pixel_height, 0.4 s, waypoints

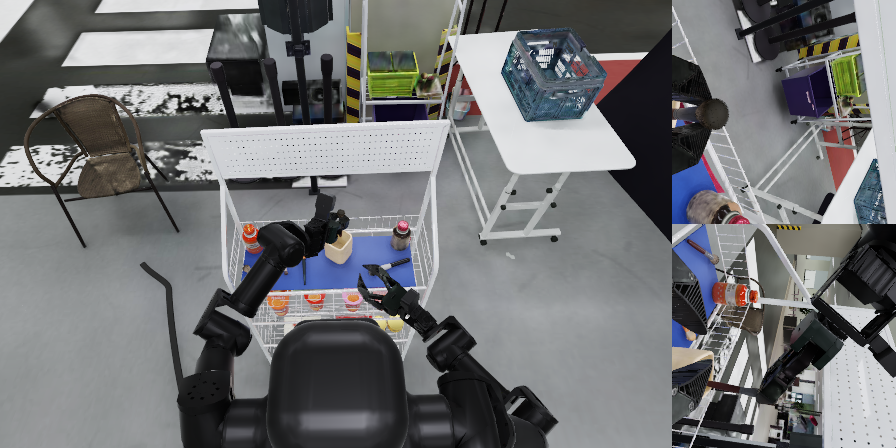R 59 1087 566, -72 0 69, 69 -10 72, 37. L -6 1058 760, 34 58 74, 91 -1 -41, 14. Camera 1277, -2 82 57, 100 2 0

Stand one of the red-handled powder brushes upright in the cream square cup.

R365273187498502501501 L340228154500499501487
